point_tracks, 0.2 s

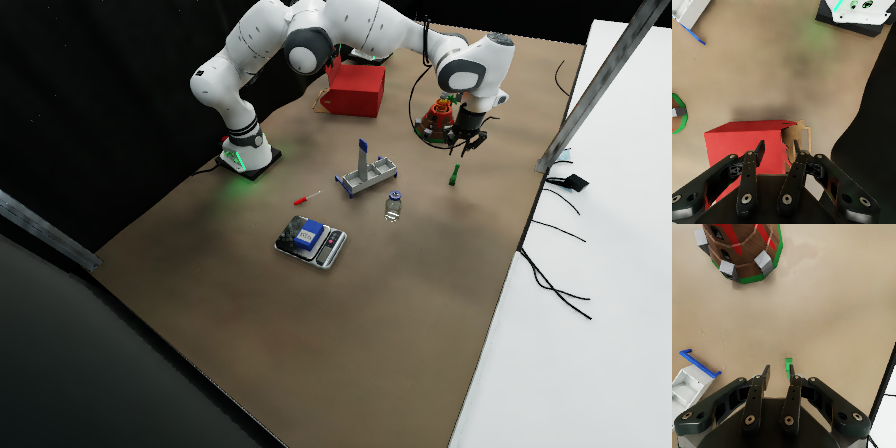R 416 -247 978, 5 58 81, 93 27 -25, 35. L -42 -665 1183, 7 62 79, -96 -18 22, 50. Camera 771, -6 -60 -80
0: (468.3, 121.8, 0.881)
1: (448.6, 150.7, 0.985)
2: (465.4, 154.0, 0.971)
10: (323.0, 31.3, 1.089)
11: (318.0, 63.9, 1.191)
12: (334.1, 64.8, 1.175)

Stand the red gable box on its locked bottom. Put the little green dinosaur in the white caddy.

0: (470.6, 123.6, 0.875)
1: (450.6, 152.6, 0.979)
2: (467.6, 155.9, 0.965)
10: (322.2, 30.1, 1.094)
11: (317.9, 62.8, 1.196)
12: (333.8, 63.3, 1.180)
